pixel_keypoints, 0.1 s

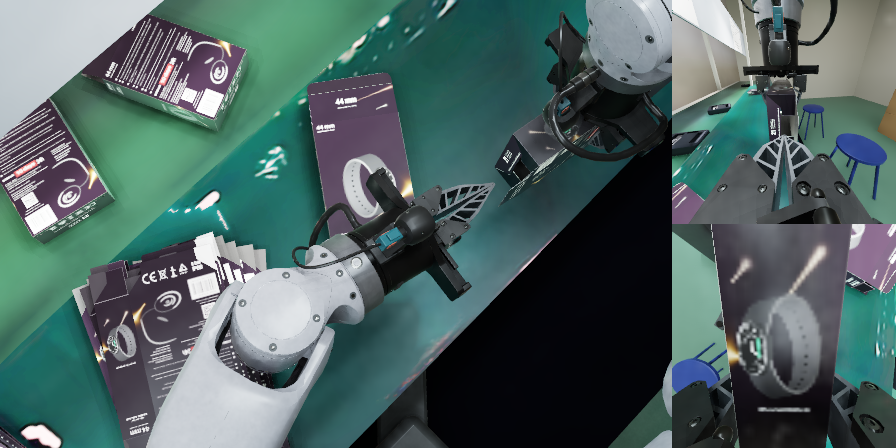R 250 -104 890, 0 25 97, -58 -79 20, 41. L 146 -31 861, 80 -50 34, 58 79 -20, 0. Camera 983, 0 -25 -97

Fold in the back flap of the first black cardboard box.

R778276500748360505736338495 L559587490660504490647480491
